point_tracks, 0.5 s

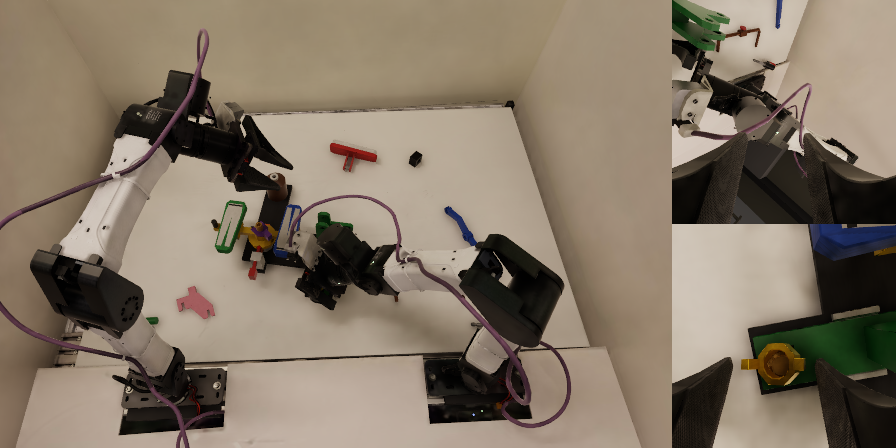R -39 134 967, -64 18 75, 33 -82 47, 67. L -103 -91 777, 79 14 60, 52 -69 -51, 46. Camera 945, -1 -51 -86
0: (354.5, 279.4, 0.877)
1: (311.9, 301.5, 0.947)
2: (325.3, 267.2, 0.988)
10: (215.1, 157.6, 0.705)
11: (287.2, 159.4, 0.760)
12: (270.9, 186.7, 0.794)

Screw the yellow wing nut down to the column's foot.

0: (356.6, 273.0, 0.863)
1: (311.7, 293.9, 0.932)
2: (326.2, 259.5, 0.973)
10: (215.1, 157.6, 0.705)
11: (287.3, 159.2, 0.760)
12: (270.8, 186.8, 0.794)
